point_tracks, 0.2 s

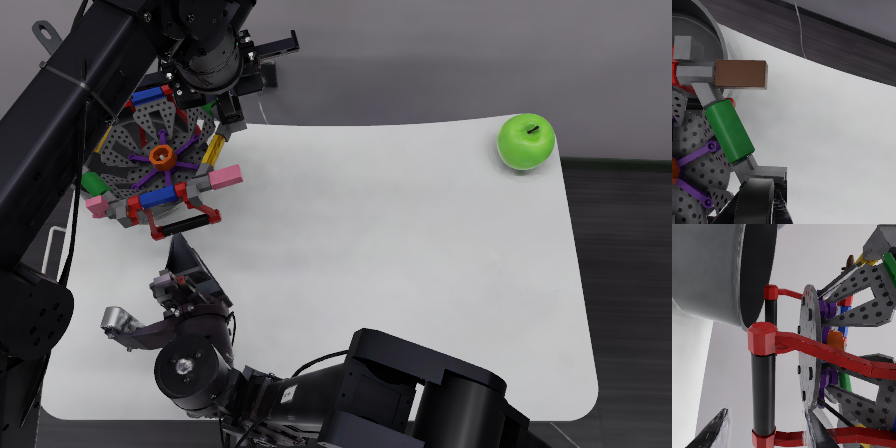R -176 31 762, -28 -82 51, -18 -48 -86, 36. L -123 -147 704, -5 6 100, 96 -27 6, 12. Camera 841, 2 -42 -91
0: (203.9, 343.5, 0.701)
1: (195.1, 260.8, 0.786)
2: (177.0, 239.9, 0.738)
10: (205.4, 52.7, 0.585)
11: (236.8, 85.0, 0.705)
12: (208.2, 92.5, 0.703)

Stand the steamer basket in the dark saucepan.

0: (208.3, 354.1, 0.695)
1: (201.3, 268.8, 0.780)
2: (184.2, 247.9, 0.732)
10: (203.8, 49.8, 0.583)
11: (229.4, 82.5, 0.703)
12: (211.5, 87.2, 0.702)
